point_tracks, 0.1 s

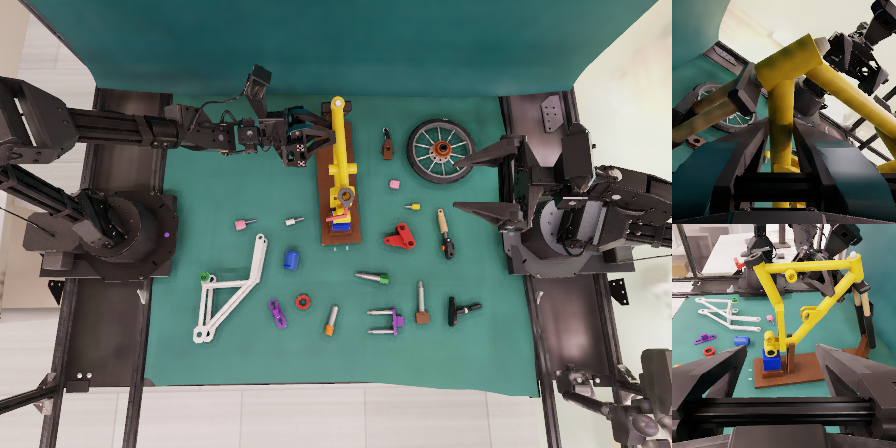R 204 -65 566, -98 -2 19, 6 -98 21, 61. L 3 -169 634, 100 -7 4, 8 67 -74, 17. Camera 793, 2 -22 -97
0: (540.1, 184.5, 0.543)
1: (460.7, 208.3, 0.557)
2: (460.0, 161.3, 0.574)
10: (272.4, 136.7, 0.630)
11: (338.6, 137.5, 0.621)
12: (336.9, 127.8, 0.648)

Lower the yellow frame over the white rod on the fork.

0: (540.1, 184.4, 0.543)
1: (460.7, 208.2, 0.557)
2: (460.0, 161.2, 0.574)
10: (272.7, 136.9, 0.634)
11: (338.0, 135.5, 0.632)
12: (337.1, 130.3, 0.647)
